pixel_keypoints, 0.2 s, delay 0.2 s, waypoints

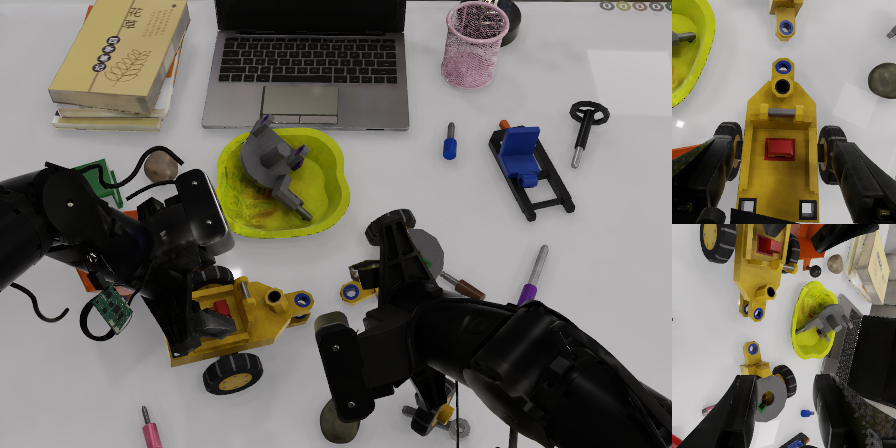R 32 66 610, -40 -10 91, -25 -94 -22, 35. L -126 68 688, 45 36 82, 34 78 -53, 63. Camera 726, 0 -56 -83

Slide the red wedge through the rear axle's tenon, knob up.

R628632526592660526564591543 L293542500385651502366554499
